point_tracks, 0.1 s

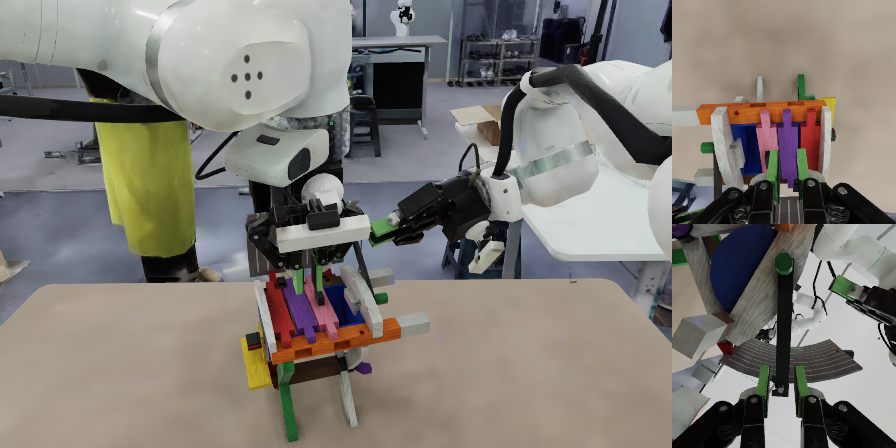R 62 13 734, -89 35 -30, 8 -52 -85, 25. L -33 65 587, -1 85 53, -96 14 -24, 17. Camera 567, -2 -90 -44
0: (445.1, 205.5, 0.770)
1: (375.7, 240.3, 0.753)
2: (380.4, 224.8, 0.715)
10: (305.9, 189.1, 0.524)
11: (292.6, 282.0, 0.583)
12: (323.0, 276.8, 0.592)

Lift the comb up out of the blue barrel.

0: (445.2, 205.5, 0.770)
1: (375.7, 240.2, 0.753)
2: (380.4, 224.9, 0.715)
10: (305.4, 198.4, 0.533)
11: (293.3, 292.3, 0.586)
12: (323.0, 287.2, 0.595)
